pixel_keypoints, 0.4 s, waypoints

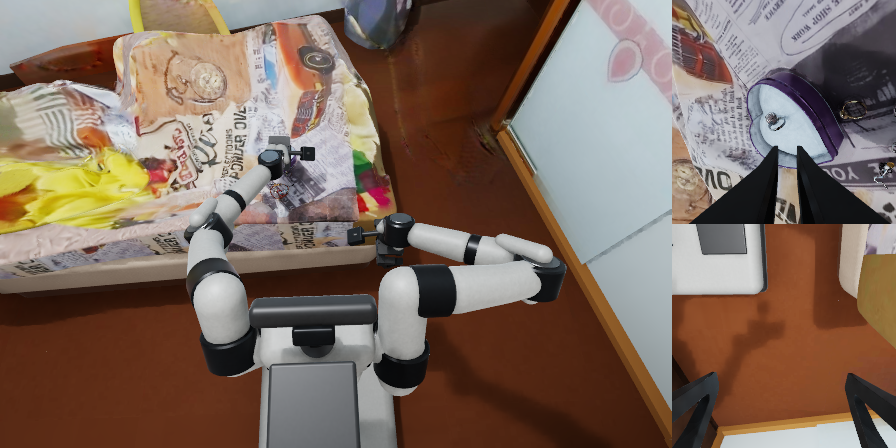R 138 75 1145, 0 49 87, -1 -87 49, 89. L -173 -221 1337, 0 -7 100, -3 100 7, 13. Camera 1171, 0 -46 -89

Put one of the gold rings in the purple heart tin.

L439393511444407511443387509
